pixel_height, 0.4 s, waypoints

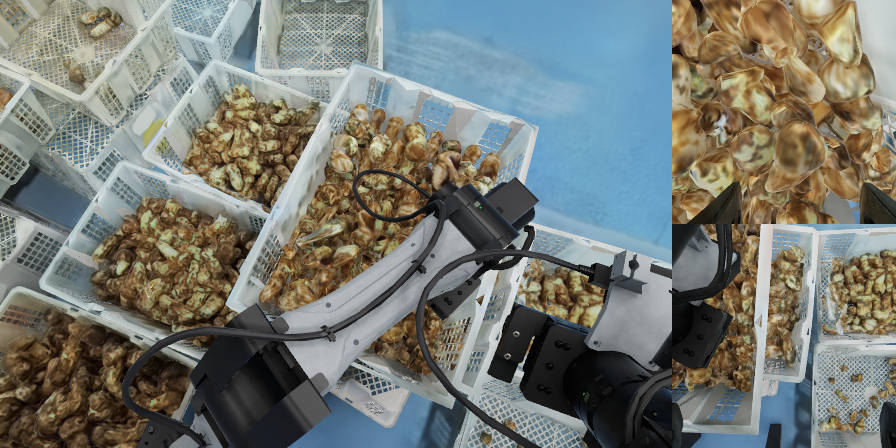R 221 432 42, 16 88 44, 94 0 -34, 98. L 133 632 145, 0 100 0, 67 0 -74, 57. Camera 1119, 1 93 36, 100 -1 0

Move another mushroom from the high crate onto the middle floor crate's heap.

R561343687 L416291460499500503501
